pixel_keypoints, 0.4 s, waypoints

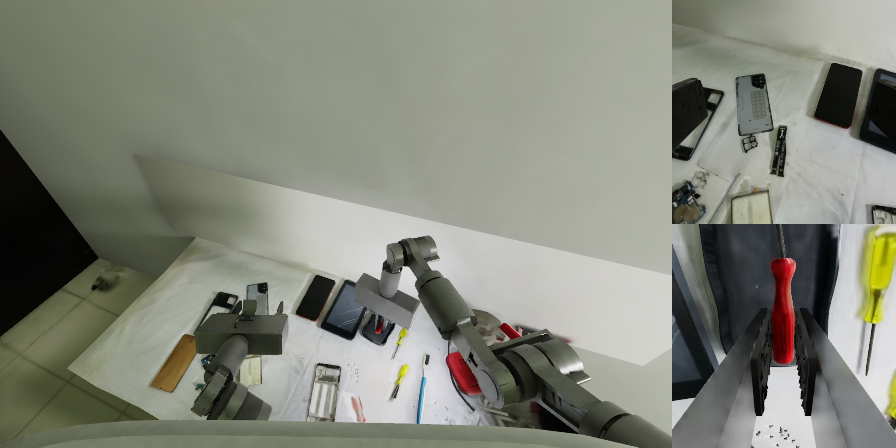R 132 300 939, 0 73 69, 83 38 -40, 12. L -184 202 778, 0 -15 99, 100 1 0, 94. Base. Camera 904, 1 -73 -69

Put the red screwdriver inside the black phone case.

R550624514542654510548660514 L411659500448624500402623500
